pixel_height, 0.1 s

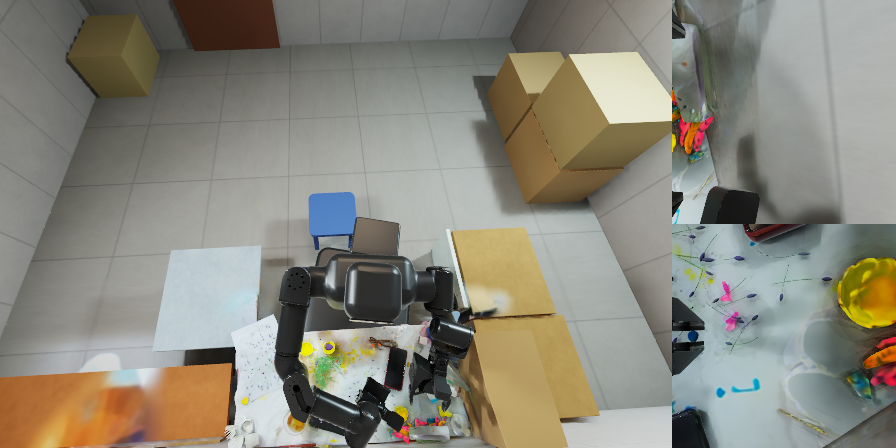R 120 1440 -81, -2 100 -1, -51 -2 -86, 7. L 320 1285 -99, -15 57 -81, -98 0 19, 105. Camera 1494, 0 90 44, 100 0 0

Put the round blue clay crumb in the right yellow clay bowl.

R361397054500500500496
